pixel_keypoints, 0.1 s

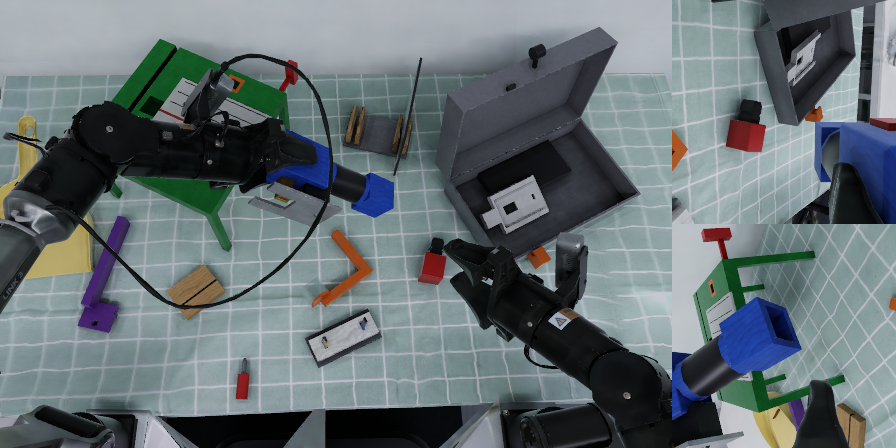R 152 50 657, -56 -45 70, 27 70 67, 54. L -48 -75 641, 78 0 63, 60 -32 -73, 38. Camera 847, 3 -37 -93

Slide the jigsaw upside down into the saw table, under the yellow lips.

R705678504625547460630578479 L359411476463415491457434443
